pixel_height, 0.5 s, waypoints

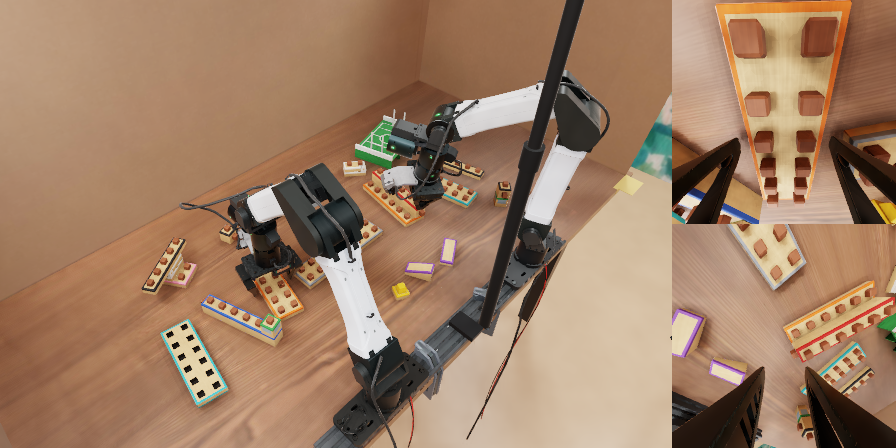R 200 795 890, -6 98 20, -14 -21 97, 42. L -150 895 709, 0 100 0, 85 0 52, 91. Camera 912, 0 70 71, 100 0 0

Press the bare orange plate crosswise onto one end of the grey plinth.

R406178124491587528499 L272284017500500500501
